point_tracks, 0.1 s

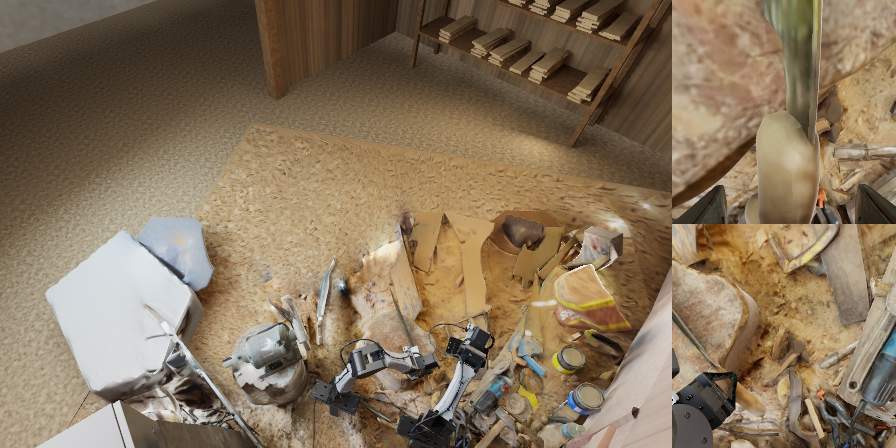R 503 493 1540, 18 20 96, 92 30 -24, 98. L 389 660 1780, 38 38 84, 88 -43 -20, 56. Camera 1846, 0 -61 -79
0: (469.1, 353.7, 1.425)
1: (449.7, 344.5, 1.554)
2: (480.0, 355.8, 1.526)
10: (416.8, 368.3, 1.678)
11: (430.0, 367.3, 1.772)
12: (414.5, 373.3, 1.787)

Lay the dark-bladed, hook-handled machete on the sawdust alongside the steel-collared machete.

0: (469.1, 353.7, 1.425)
1: (449.6, 344.5, 1.554)
2: (480.0, 355.8, 1.526)
10: (417.3, 370.2, 1.682)
11: (430.9, 368.6, 1.775)
12: (415.4, 374.8, 1.791)
